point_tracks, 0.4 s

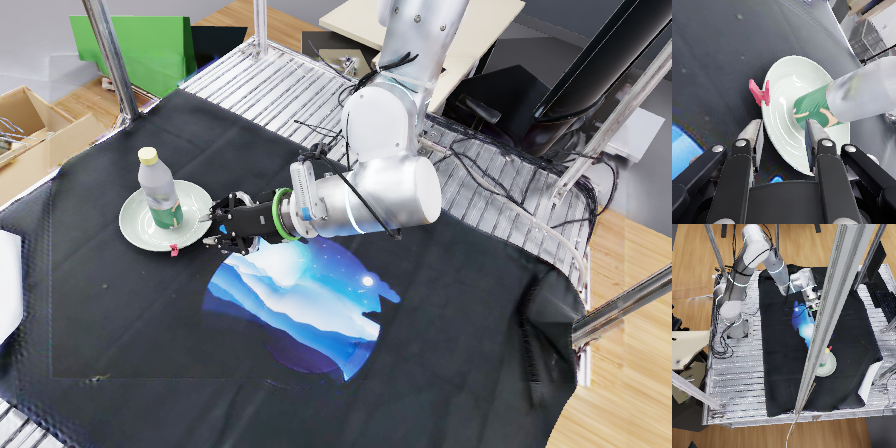R -249 11 807, -88 14 46, -20 -98 -8, 30. Camera 800, 12 -59 -80
0: (256.5, 220.6, 0.751)
1: (210.6, 242.1, 0.809)
2: (204.9, 216.9, 0.805)

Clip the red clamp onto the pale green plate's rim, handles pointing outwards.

done
